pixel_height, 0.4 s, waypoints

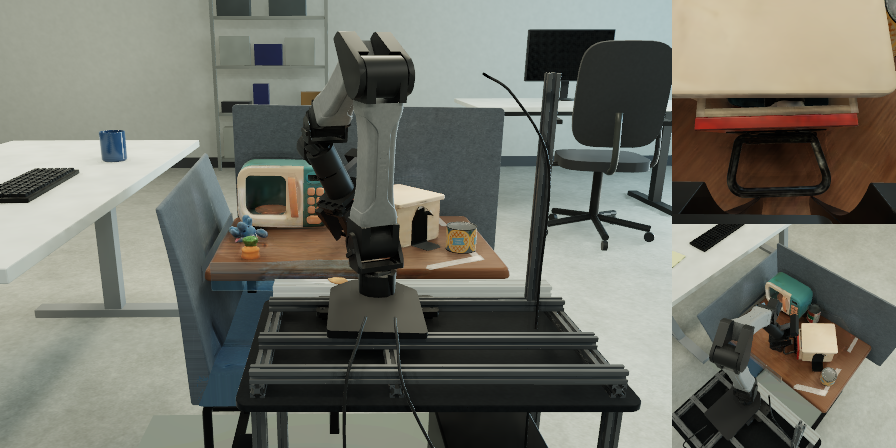R 15 368 1180, 40 87 30, 63 -2 -78, 47. Camera 402, 0 28 96, 100 0 0

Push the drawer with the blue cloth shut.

R352236030499495501501
